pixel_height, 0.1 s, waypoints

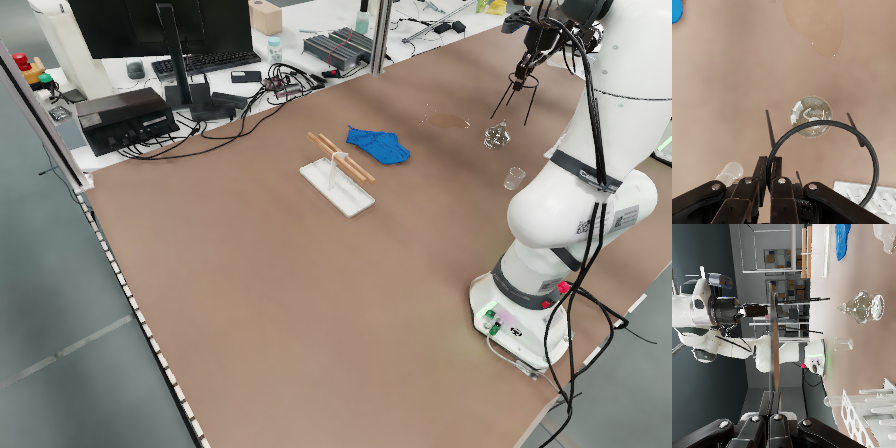R 863 534 1273, -58 0 -81, 0 100 0, 3. L 571 524 1022, 1 100 0, 64 0 77, 7. Camera 774, 5 76 65, 100 -7 0

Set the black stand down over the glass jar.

R577055240500500500498 L520082251500499500493
